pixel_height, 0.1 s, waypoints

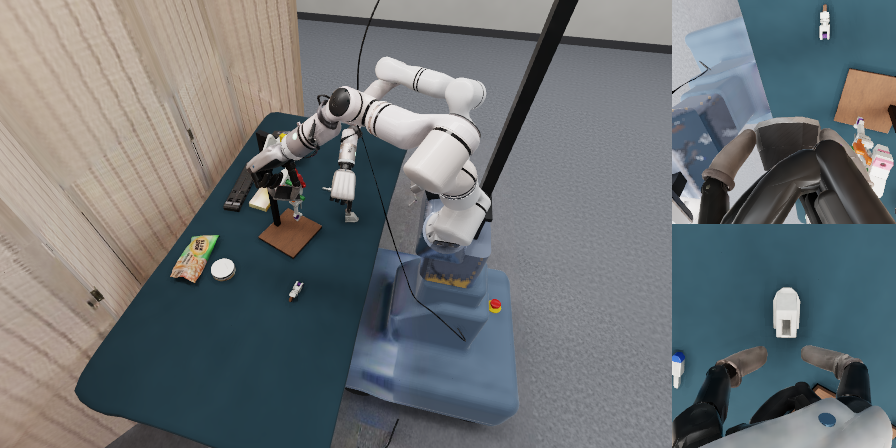R 36 982 914, -1 100 1, -2 1 -100, 30, tips 14 94 121, 4 122 151, -8 77 94, -25 82 78, -43 76 77. L -127 638 633, 32 95 2, -85 27 46, 50, tips 22 90 124, 44 133 144, 34 76 79, 51 74 70, 61 81 51. Camera 1053, 0 76 64, 100 0 0

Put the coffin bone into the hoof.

R347208063499500499508i500499500l500500500 L284194415500500500450t500500500i500498500m500500500
